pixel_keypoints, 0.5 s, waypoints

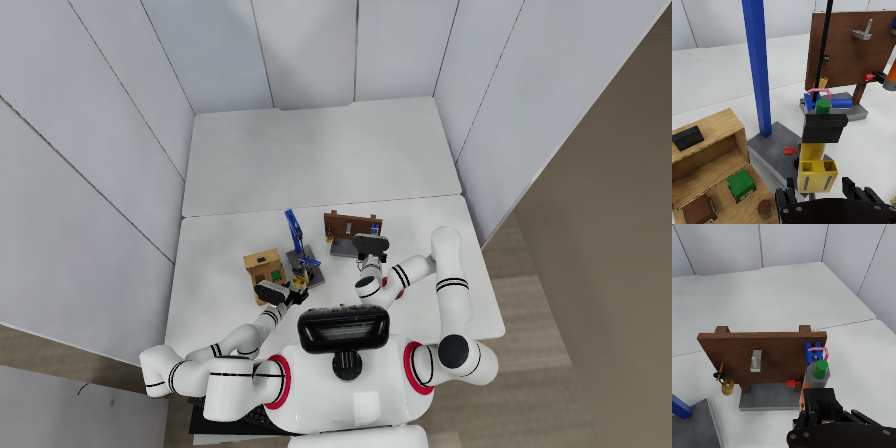R 118 87 1190, 11 -24 97, 99 11 -8, 19. L -136 221 1268, 29 -29 91, 93 31 -20, 59. Camera 1326, -2 -50 -87

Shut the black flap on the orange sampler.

R534559480524537482541539483 L446622500472603499449589501
